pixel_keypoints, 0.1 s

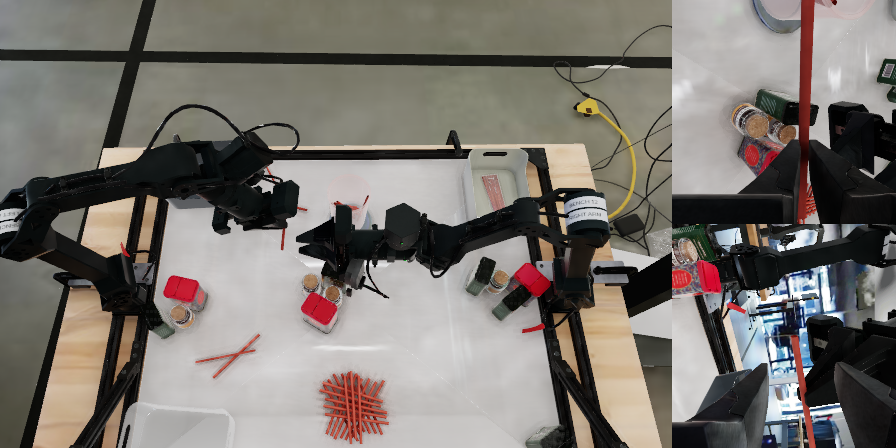R -59 37 910, -100 0 6, -5 -54 -84, 33. L -102 2 919, 56 38 74, 83 -19 -52, 4. Camera 1049, -1 -42 -91

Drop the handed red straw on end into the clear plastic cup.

R525528488461538491458519481 L403461490456498487449501485
